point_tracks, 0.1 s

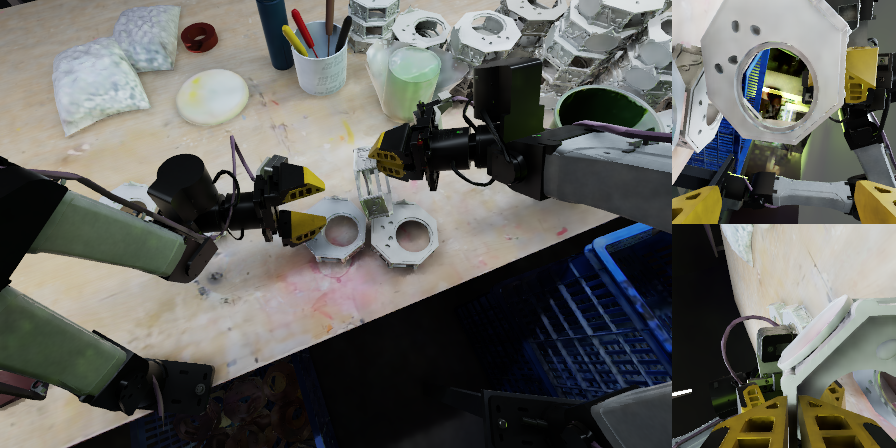R 63 -105 482, -89 -3 46, 35 60 72, 5. L -27 -29 479, 99 -9 7, 0 -65 -76, 71. Camera 554, -3 -41 -91
0: (460.3, 149.0, 0.427)
1: (374.6, 149.2, 0.473)
2: (378.8, 161.6, 0.491)
10: (238.5, 211.7, 0.471)
11: (316.6, 182.7, 0.444)
12: (319.4, 224.4, 0.514)

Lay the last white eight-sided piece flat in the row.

0: (465.7, 144.2, 0.398)
1: (373.4, 133.1, 0.431)
2: (374.8, 144.7, 0.447)
10: (238.5, 211.7, 0.471)
11: (316.6, 182.8, 0.444)
12: (319.4, 224.3, 0.514)
